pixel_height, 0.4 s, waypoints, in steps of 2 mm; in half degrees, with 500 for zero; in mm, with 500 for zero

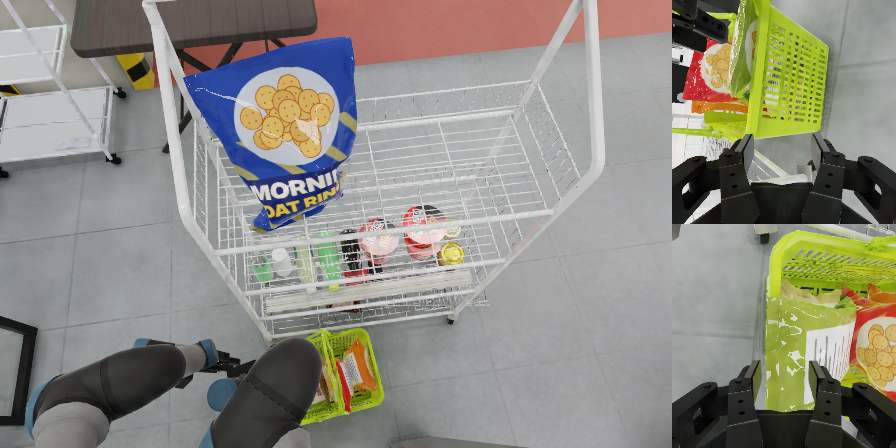R -195 1396 90, 27 96 8, 92 -28 27, 42. L -329 1451 176, 84 53 -7, -53 81 -23, 50. Camera 1651, 0 91 42, 100 -1 0

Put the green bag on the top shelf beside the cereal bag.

R268394124501500498501 L232365100500500500499
